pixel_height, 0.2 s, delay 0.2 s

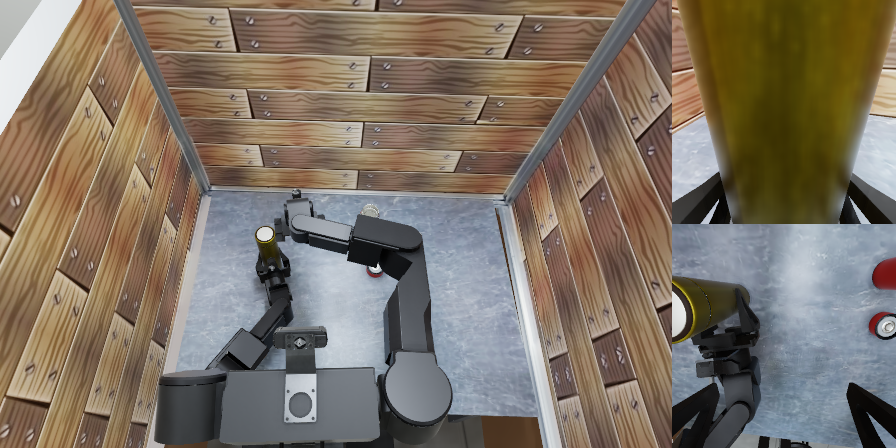R -90 1032 582, -2 100 9, 99 1 15, 99. L -212 1218 618, -28 3 96, 96 1 28, 65. Camera 1311, 1 86 52, 100 -1 0

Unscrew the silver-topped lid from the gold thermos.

R292235282495501498501 L281257104503502500458
